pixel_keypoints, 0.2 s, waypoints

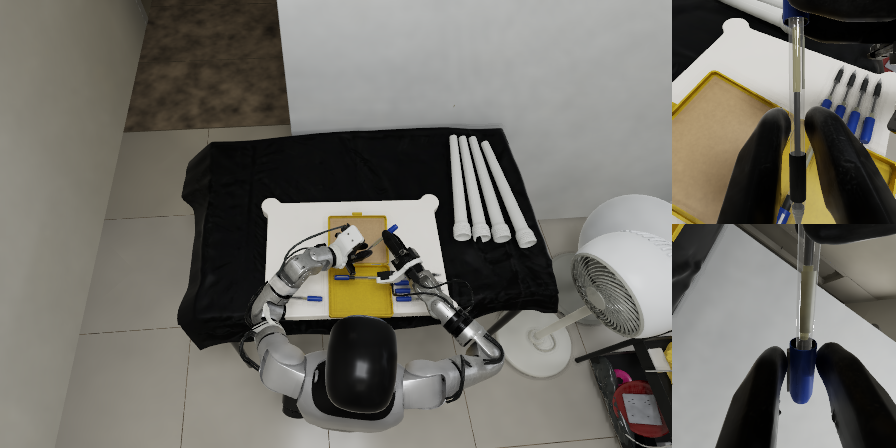R 134 29 1041, -50 -76 41, -48 -16 -87, 16. L 79 66 1056, 77 -11 63, 48 74 -46, 7. Camera 1155, 2 -48 -88

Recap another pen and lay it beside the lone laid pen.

R574580505549523498545521511 L494549500532542501529534498
